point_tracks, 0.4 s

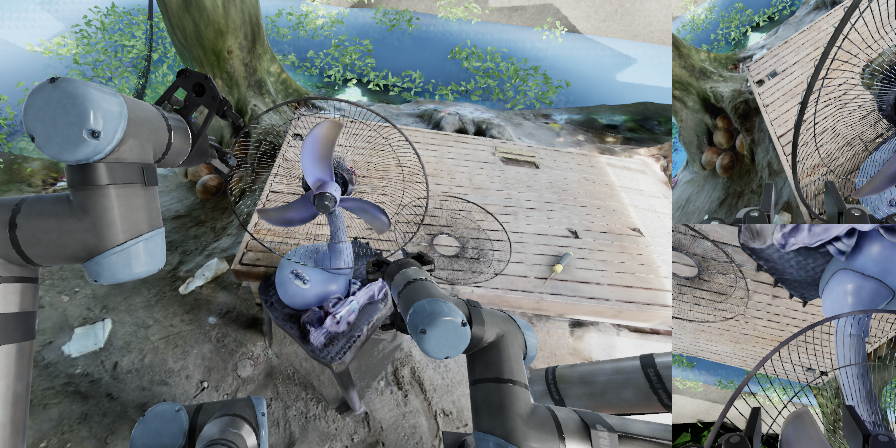R 126 72 738, -5 -24 97, -99 16 -1, 59. L -215 -137 592, 6 -14 99, 77 63 4, 39. Camera 1068, 1 -63 -77
0: (404.7, 276.7, 0.621)
1: (408.0, 252.8, 0.738)
2: (374.2, 258.5, 0.737)
10: (184.0, 142.4, 0.473)
11: (231.1, 159.7, 0.593)
12: (206.0, 139.2, 0.591)

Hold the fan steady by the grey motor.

0: (336.0, 270.3, 0.586)
1: (349.1, 226.2, 0.680)
2: (311.7, 229.4, 0.676)
10: (184.0, 142.4, 0.473)
11: (231.2, 159.8, 0.593)
12: (205.9, 139.1, 0.591)
